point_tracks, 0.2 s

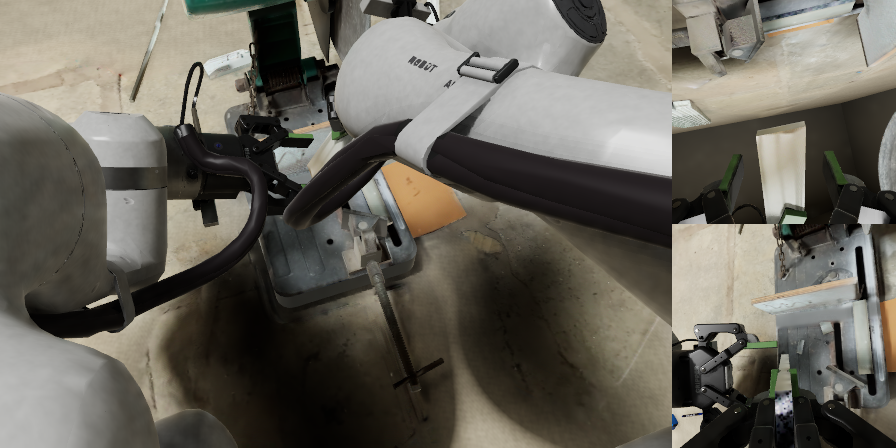R 10 -123 666, -49 11 87, 87 -4 49, 11. L -30 -83 717, 87 -4 49, -25 -90 37, 75. Camera 846, -3 -52 -86
0: (398.6, 99.7, 0.562)
1: (333.5, 128.9, 0.658)
2: (354.3, 130.1, 0.674)
10: (231.6, 163.6, 0.658)
11: (306.8, 136.8, 0.735)
12: (322.8, 194.6, 0.700)

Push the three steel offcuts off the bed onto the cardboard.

0: (398.7, 99.3, 0.562)
1: (337.5, 128.8, 0.661)
2: (350.8, 129.5, 0.671)
10: (231.7, 163.4, 0.658)
11: (306.9, 137.1, 0.735)
12: (322.8, 194.6, 0.700)
